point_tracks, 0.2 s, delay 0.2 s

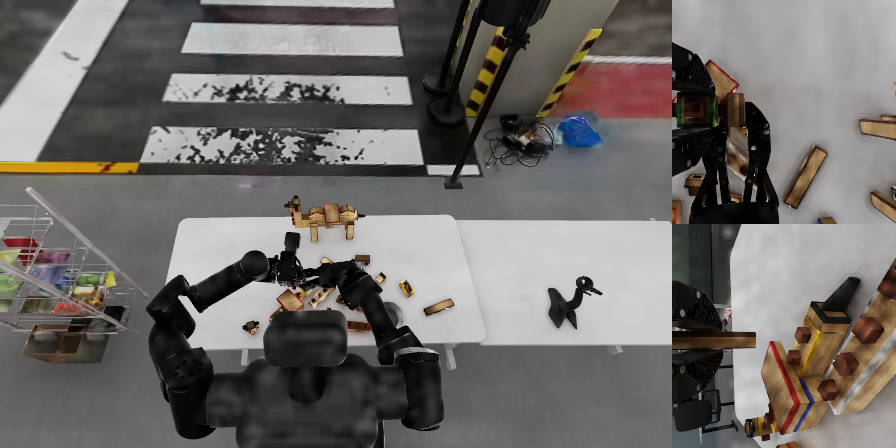R -143 219 1393, -87 21 45, -7 84 -54, 15. L -150 205 1308, 1 30 96, 100 8 -4, 31. Camera 1429, 2 -53 -85
0: (325.7, 275.9, 1.339)
1: (299.9, 276.2, 1.402)
2: (298.7, 284.7, 1.383)
10: (290.5, 275.0, 1.193)
11: (301.7, 280.9, 1.307)
12: (287.9, 279.7, 1.309)

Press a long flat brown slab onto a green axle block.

0: (325.6, 277.4, 1.336)
1: (299.4, 279.6, 1.395)
2: (298.7, 284.5, 1.384)
10: (290.5, 275.0, 1.193)
11: (299.7, 280.7, 1.307)
12: (289.9, 279.8, 1.309)
